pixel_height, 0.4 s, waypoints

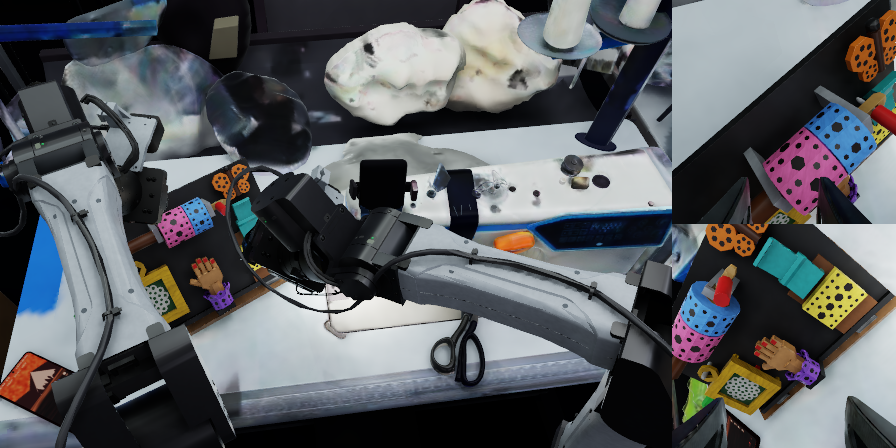R -89 609 393, -51 69 51, 77 63 -8, 60. L -251 578 453, 6 84 54, 99 0 -12, 33. Camera 820, 0 81 58, 100 0 0

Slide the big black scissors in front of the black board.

R311302187537479453501 L149199242500500500501
